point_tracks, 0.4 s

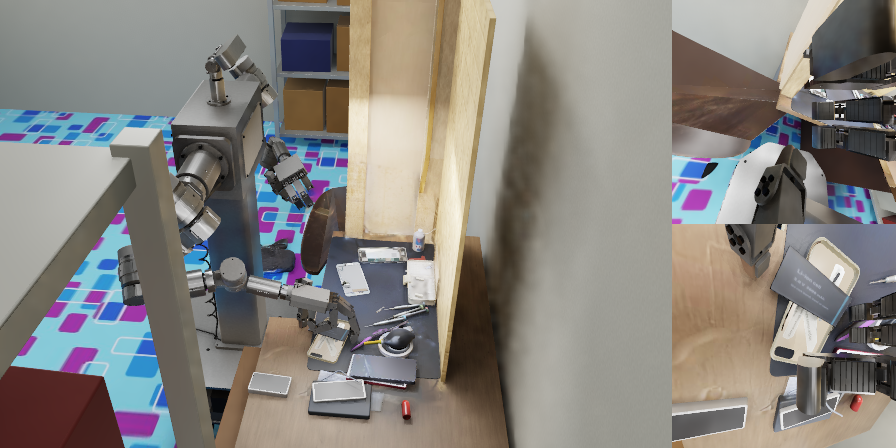R -40 296 1798, 0 89 46, -83 -26 50, 122, tips -60 -29 152, -101 -167 146, -77 -188 143, -6 -90 64. L -126 -71 2193, 22 83 52, 64 28 -72, 21, tips -57 92 118, -57 116 114, -34 141 123, -11 105 31. Camera 1291, 0 -83 -56
0: (321.1, 293.5, 1.742)
1: (342.6, 337.7, 1.762)
2: (301.6, 320.6, 1.833)
3: (-0.060, -0.029, 0.152)
4: (-0.101, -0.167, 0.146)
5: (-0.077, -0.188, 0.143)
6: (-0.006, -0.090, 0.064)
10: (290.5, 173.2, 2.131)
11: (303.0, 205.0, 2.178)
12: (295.9, 202.0, 2.208)
13: (-0.057, 0.092, 0.118)
14: (-0.057, 0.116, 0.114)
15: (-0.034, 0.141, 0.123)
16: (-0.011, 0.105, 0.031)

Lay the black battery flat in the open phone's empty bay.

0: (321.2, 294.7, 1.745)
1: (342.9, 339.1, 1.764)
2: (301.4, 321.6, 1.836)
3: (-0.060, -0.030, 0.152)
10: (290.6, 173.2, 2.131)
11: (303.1, 205.1, 2.178)
12: (295.8, 201.9, 2.208)
13: (-0.057, 0.093, 0.118)
14: (-0.057, 0.115, 0.114)
